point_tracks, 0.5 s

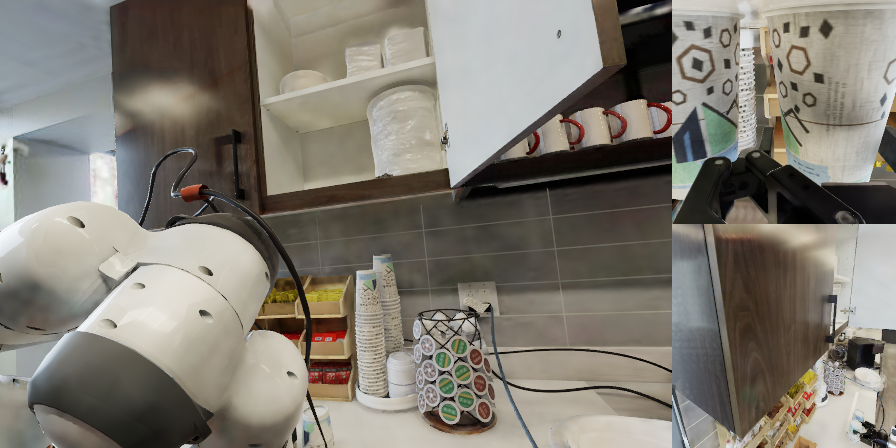R -135 466 785, 38 2 92, -92 10 38, 81. Camera 471, -9 -99 8
0: (248.2, 449.2, 0.674)
1: (298.3, 421.3, 0.766)
2: (262.0, 416.0, 0.804)

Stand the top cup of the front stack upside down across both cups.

0: (242.1, 391.8, 0.670)
1: (293.0, 372.8, 0.763)
2: (256.6, 371.2, 0.800)
